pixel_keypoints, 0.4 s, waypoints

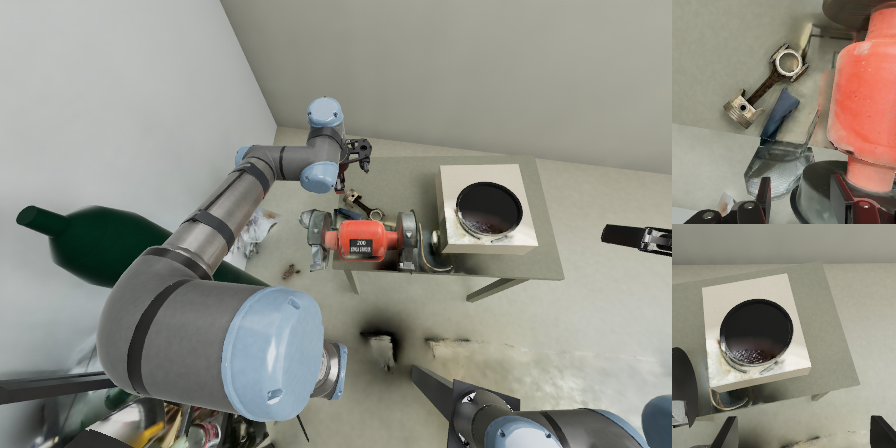R 476 24 421, 25 -7 97, 95 20 -23, 87. L 15 -127 852, 13 35 93, 8 93 -36, 45. Camera 1060, -13 -40 -91

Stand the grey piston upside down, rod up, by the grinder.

L528416648521455630526438625
